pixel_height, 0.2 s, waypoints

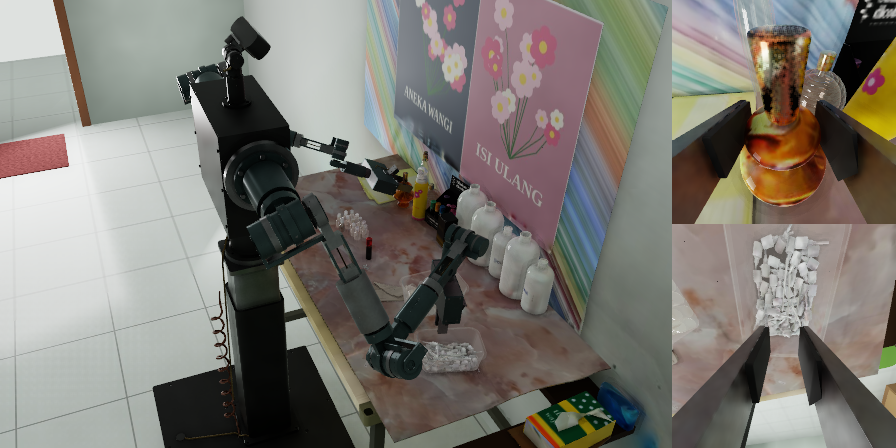R 269 1178 1265, -1 100 -1, 9 -1 -100, 22. L 244 1217 2023, 87 43 24, 27 0 -96, 48. Base. Camera 1303, 0 56 83, 100 0 0

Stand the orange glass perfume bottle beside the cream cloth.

R441325125500501499499 L405176122500500500494 B500500500
